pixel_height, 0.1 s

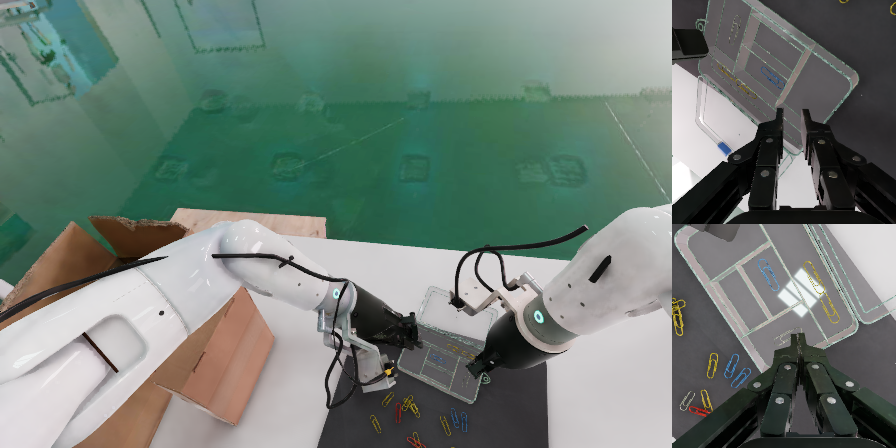R 169 660 201, -16 98 9, 86 9 51, 0. L 71 665 254, 53 85 3, -85 53 0, 14. Camera 713, -9 76 65, 99 12 0

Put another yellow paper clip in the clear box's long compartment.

R476364052497534508500 L403364052492485521504
